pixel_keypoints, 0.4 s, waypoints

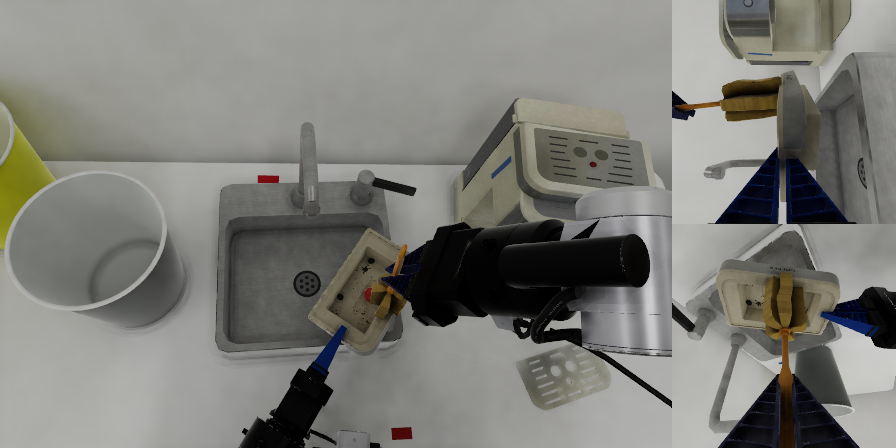R 71 67 580, -48 15 87, -43 82 -37, 13. L 9 164 674, 55 -74 40, -9 42 90, 8. Camera 827, 9 -41 -91

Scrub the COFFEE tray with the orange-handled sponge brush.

R649531540582527527575547537 L460770500505665494506661505
